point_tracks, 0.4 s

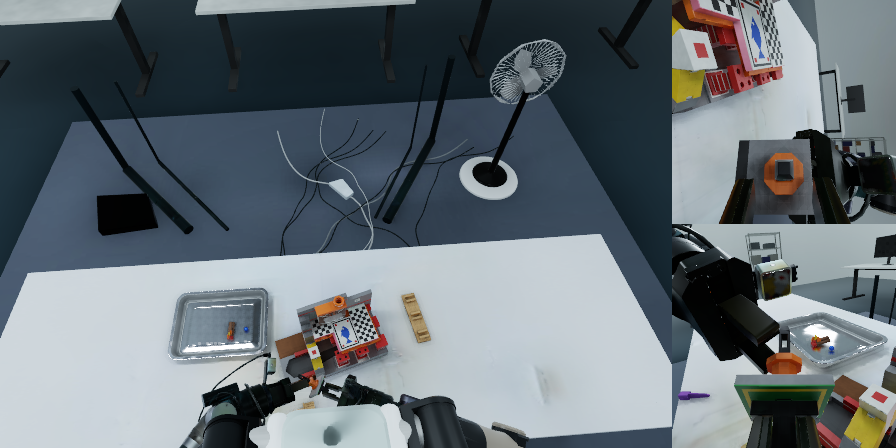R -24 495 1177, -93 -21 29, 35 -72 60, 14. L -101 474 1164, 85 -14 51, 39 -48 -78, 36. Camera 1426, -2 -57 -82
0: (366.4, 403.9, 1.143)
1: (325.8, 395.9, 1.167)
2: (329.9, 384.8, 1.188)
10: (263.2, 400.2, 1.103)
11: (304.7, 383.5, 1.142)
12: (298.5, 386.6, 1.187)

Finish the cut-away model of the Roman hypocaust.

0: (366.4, 404.0, 1.142)
1: (326.6, 393.6, 1.171)
2: (329.0, 387.1, 1.183)
10: (261.4, 401.1, 1.100)
11: (303.2, 384.5, 1.139)
12: (297.0, 387.6, 1.183)
